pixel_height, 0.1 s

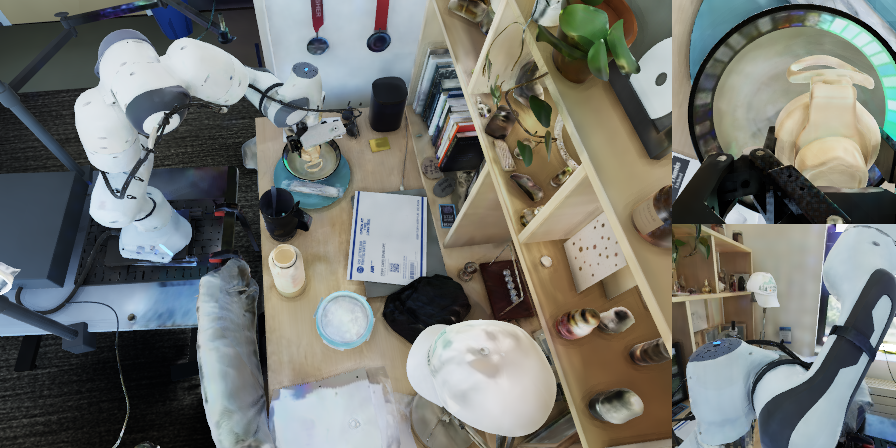R -85 1153 859, -3 100 0, -87 -2 -48, 68. Camera 1266, 0 89 45, 100 0 0

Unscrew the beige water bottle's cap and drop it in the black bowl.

R311154075501501497460
